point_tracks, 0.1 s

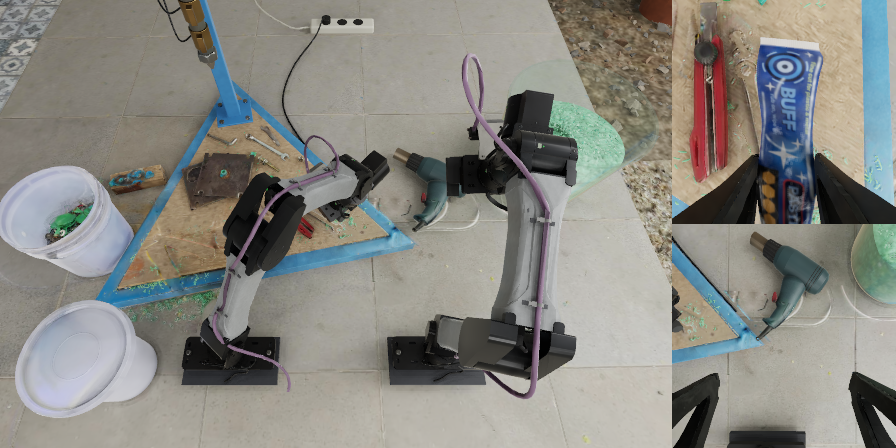R 265 -84 726, 0 1 100, 100 -2 0, 90. L -22 -51 986, -33 10 94, 73 -60 32, 37. Camera 904, 0 -46 -89
0: (502.0, 171.0, 0.606)
1: (445.9, 180.8, 0.726)
2: (503.3, 179.5, 0.726)
10: (343.8, 196.9, 0.874)
11: (335.6, 198.0, 0.995)
12: (319.3, 211.0, 0.977)

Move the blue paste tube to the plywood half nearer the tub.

10: (344.4, 204.8, 0.904)
11: (335.3, 205.4, 1.025)
12: (320.9, 216.9, 1.008)
